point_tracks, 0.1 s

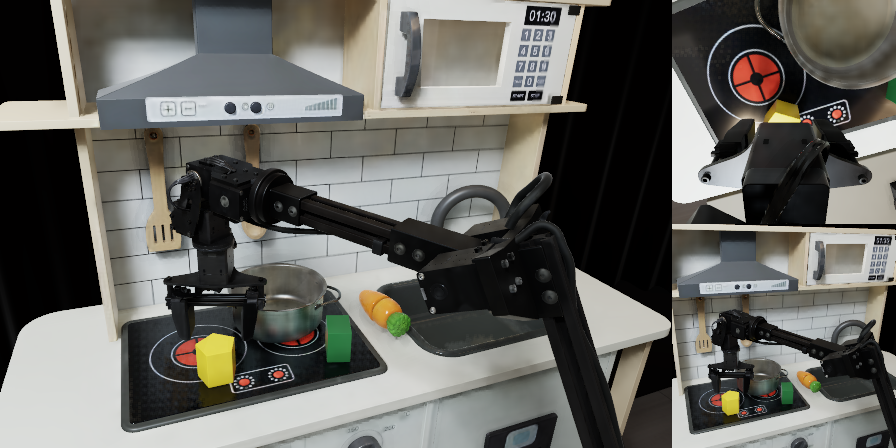R -122 104 516, -4 92 38, 100 1 6, 51. Camera 352, 3 -93 -37
0: (210.7, 217.1, 0.470)
1: (182.7, 325.2, 0.514)
2: (252.1, 325.4, 0.518)

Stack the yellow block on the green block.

0: (208.1, 216.2, 0.467)
1: (179.0, 325.9, 0.509)
2: (250.1, 325.7, 0.514)
